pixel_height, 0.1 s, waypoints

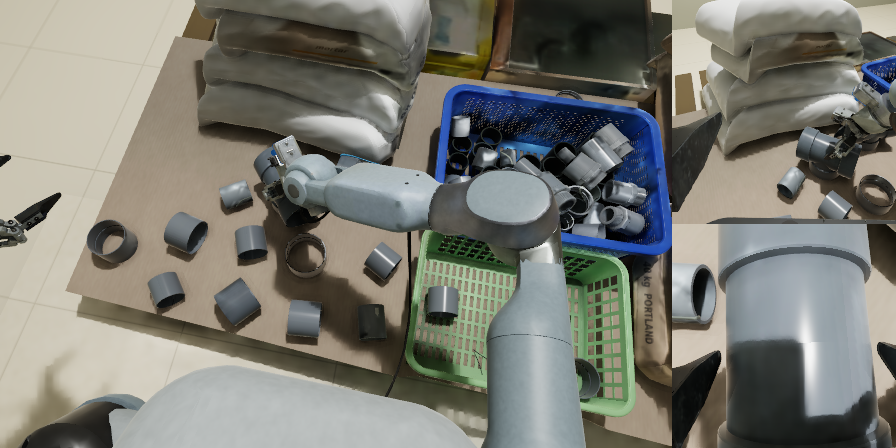R -119 922 472, -25 87 43, 87 0 49, 99. L -410 502 269, 54 27 80, 83 -1 -56, 101. Camera 1026, 0 93 37, 100 0 0

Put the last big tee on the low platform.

R288183103501501500503 L040176521
